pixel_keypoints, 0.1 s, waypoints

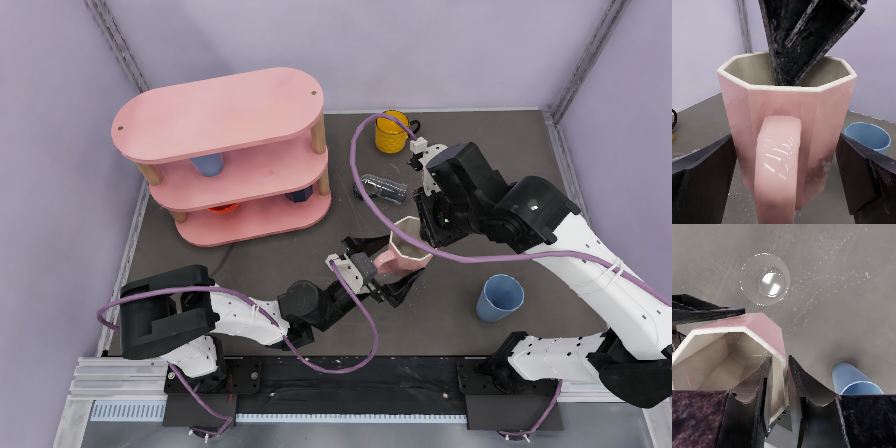R 161 10 760, -30 -4 95, 89 -38 26, 12. L 122 56 781, 78 -63 -2, 56 72 -41, 77. Camera 960, -4 -49 -87

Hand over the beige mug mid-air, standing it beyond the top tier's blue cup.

R632514497587511499597505495 L515607500577564511556529491
